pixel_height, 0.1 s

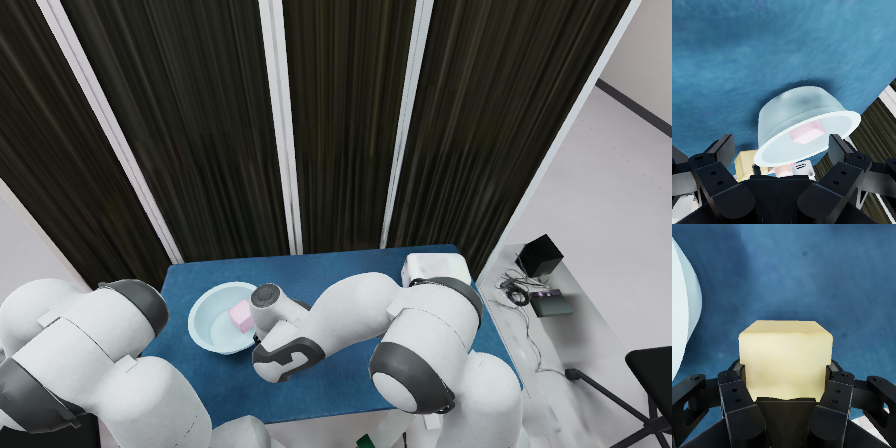R -153 1019 438, 0 100 1, 95 1 -30, 59. L -522 946 438, 64 68 36, -19 -32 93, 85. Camera 1106, 1 72 69, 100 -2 0

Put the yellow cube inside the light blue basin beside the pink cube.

R275346149498508499460 L147342160500500500499
